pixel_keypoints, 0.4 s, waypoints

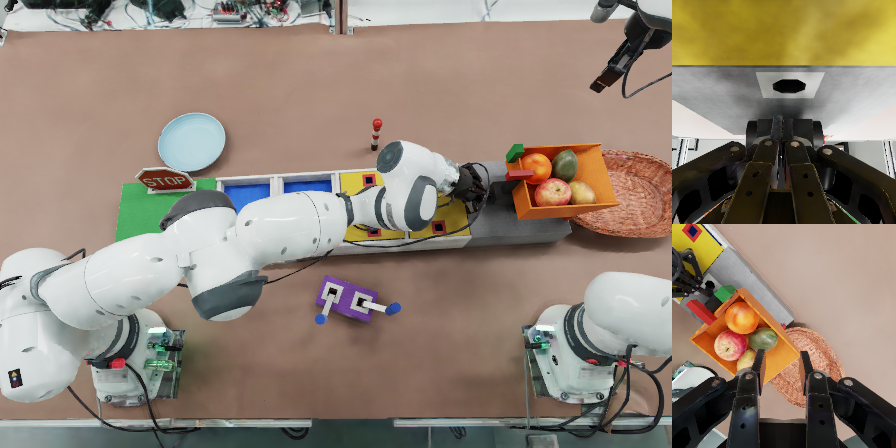R 523 -281 777, 2 34 94, 63 -73 25, 32. L 375 -75 995, 77 18 61, -6 -94 34, 0. Camera 1036, -2 -34 -94

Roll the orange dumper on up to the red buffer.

R810212500759300499773272501 L621437499647439505652471491
